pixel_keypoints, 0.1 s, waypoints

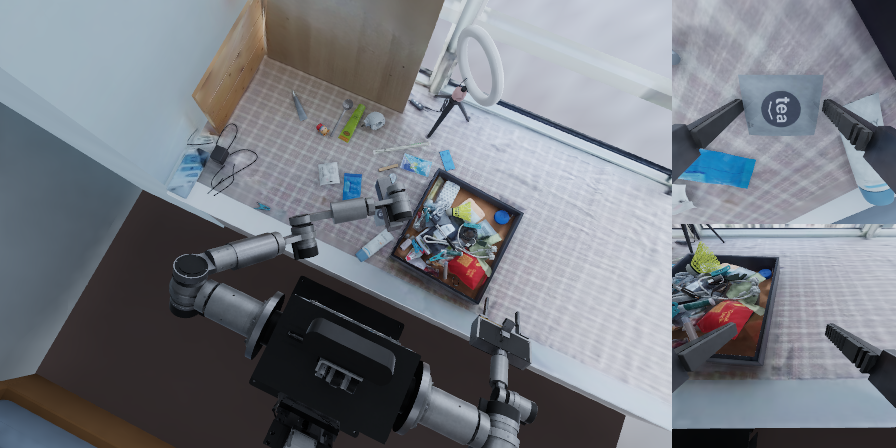R 508 258 1246, 34 -56 75, 90 43 -9, 92. L 169 -36 1433, 1 20 98, 24 95 -19, 81. Camera 1408, 0 -20 -98

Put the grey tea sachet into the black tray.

R663671500648613500682638500 L552472500551503501545467499
